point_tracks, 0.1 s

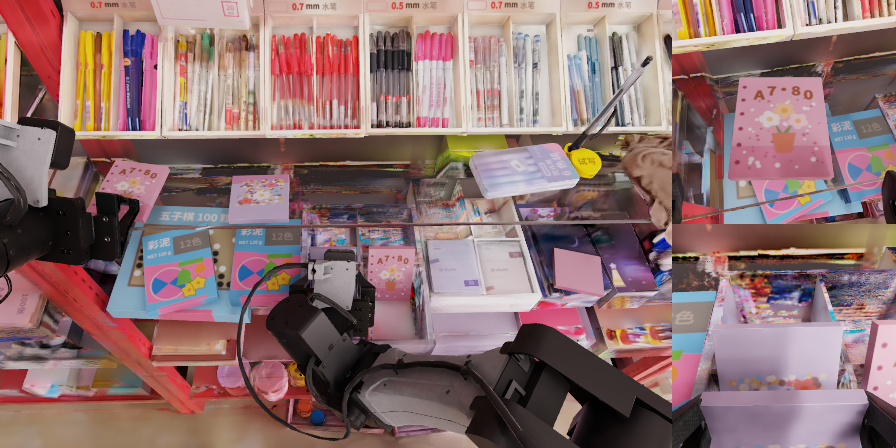R -3 85 697, 3 -52 85, 100 2 -3, 73. L -276 -24 503, 12 -32 94, 99 12 -9, 97. Camera 712, 1 -58 -82
0: (330.8, 336.7, 0.595)
1: (303.6, 278.8, 0.698)
2: (364.2, 280.0, 0.696)
10: (-1.2, 240.0, 0.390)
11: (137.7, 208.5, 0.498)
12: (38.4, 196.2, 0.508)

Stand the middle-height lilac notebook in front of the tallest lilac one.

0: (327.4, 328.1, 0.601)
1: (300.5, 272.0, 0.702)
2: (356.5, 272.2, 0.703)
10: (-1.2, 240.0, 0.390)
11: (138.2, 208.6, 0.498)
12: (38.0, 196.1, 0.508)
